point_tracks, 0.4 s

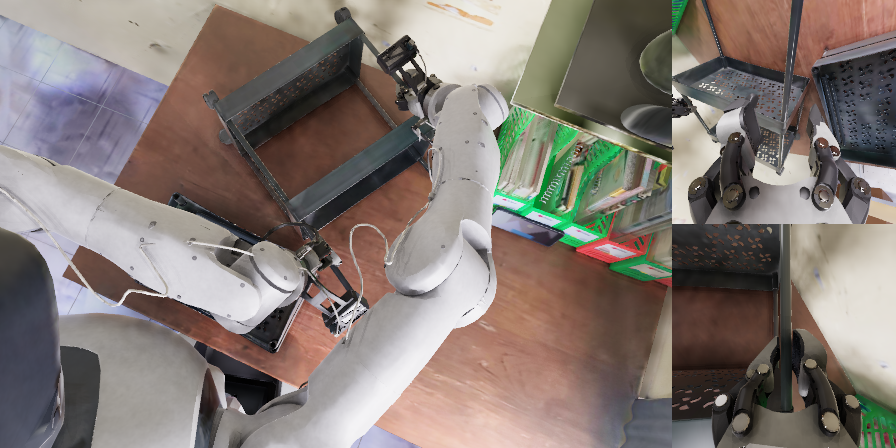R 139 -286 960, -34 -46 82, 80 -60 -1, 13. L -34 66 814, 28 -5 96, -70 67 24, 50. Camera 1070, 1 -22 -98
0: (433.0, 99.9, 0.862)
1: (396.8, 90.5, 0.961)
2: (409.6, 80.9, 0.960)
10: (290.5, 272.0, 0.699)
11: (302.7, 274.7, 0.822)
12: (330.3, 248.8, 0.805)

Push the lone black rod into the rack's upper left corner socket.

0: (437.8, 111.8, 0.857)
1: (405.4, 98.1, 0.956)
2: (413.5, 92.7, 0.955)
10: (278.4, 263.6, 0.696)
11: (291.7, 269.5, 0.819)
12: (318.8, 242.0, 0.804)
